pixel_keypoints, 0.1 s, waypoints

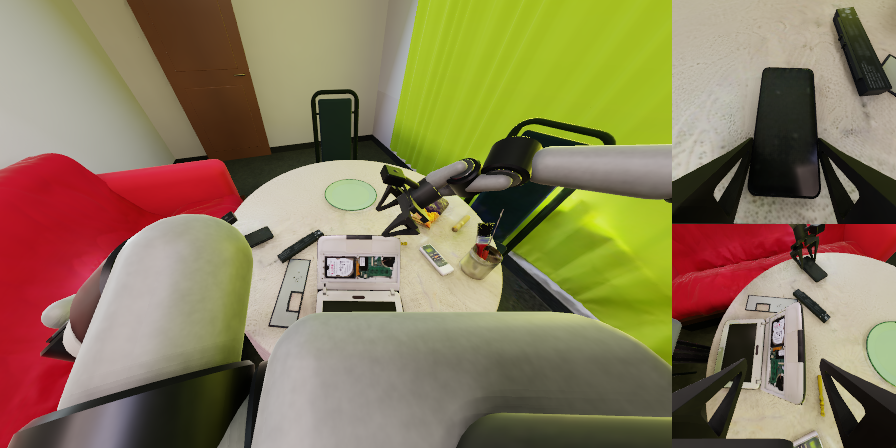R 119 -10 472, -67 52 53, 0 -72 70, 89. L -362 73 729, 56 21 80, 61 55 -57, 77. Base. Camera 602, -1 -70 -71

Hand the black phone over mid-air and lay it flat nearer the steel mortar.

R591450501552520493543472505 L359495407401513436396500407 B500500500
